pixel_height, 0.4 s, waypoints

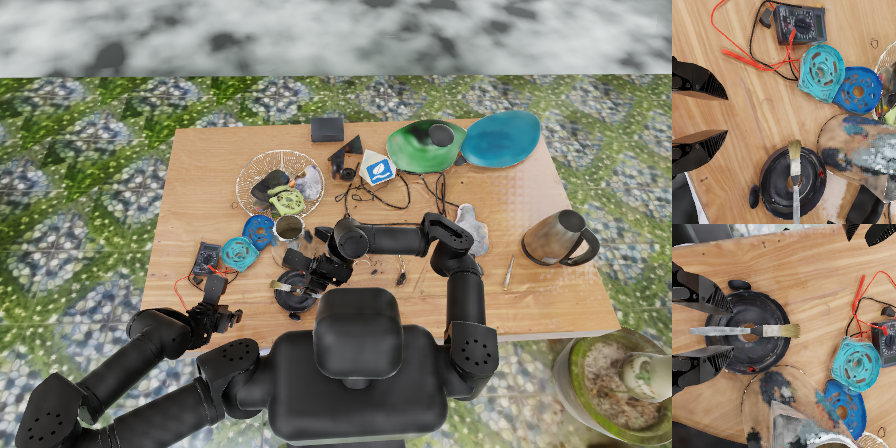R -85 1136 397, -37 92 10, 27 0 96, 36. L -308 1130 308, 12 90 41, 96 0 -29, 35. Camera 1253, 1 88 48, 100 -1 0

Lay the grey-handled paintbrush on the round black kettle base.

done
